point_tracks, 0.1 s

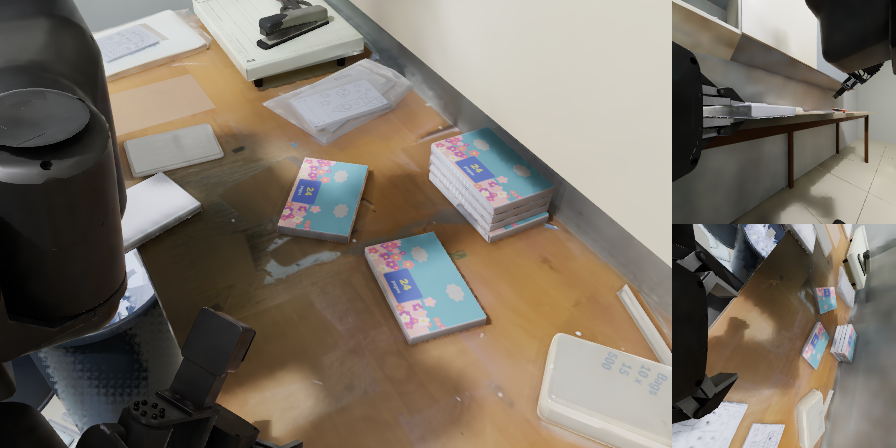R -84 213 718, 37 11 92, 85 36 -39, 107. L -371 -22 1074, 95 20 -22, 0 73 68, 18. Camera 727, 0 -73 -68
0: (193.2, 445.0, 0.607)
1: (210.9, 396.4, 0.742)
2: (306.5, 453.2, 0.693)
10: (38.3, 195.5, 1.100)
11: (105.8, 218.9, 1.087)
12: (100.2, 201.3, 1.061)

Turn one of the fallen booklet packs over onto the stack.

0: (193.1, 444.8, 0.607)
1: (211.0, 396.3, 0.743)
2: (306.4, 453.3, 0.693)
10: (35.9, 191.9, 1.094)
11: (102.4, 211.3, 1.075)
12: (99.4, 201.9, 1.061)
